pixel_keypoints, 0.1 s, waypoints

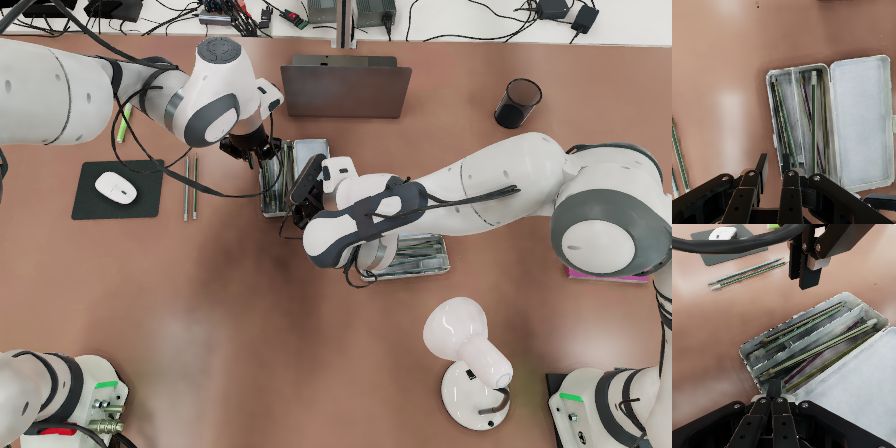R -100 -45 1029, -61 0 79, 45 -82 35, 1. L -185 -144 1004, 1 38 92, 100 2 -2, 18. Camera 965, 1 -39 -92

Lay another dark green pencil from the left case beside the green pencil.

R490472501459479502462473500 L421365525438407523420407522
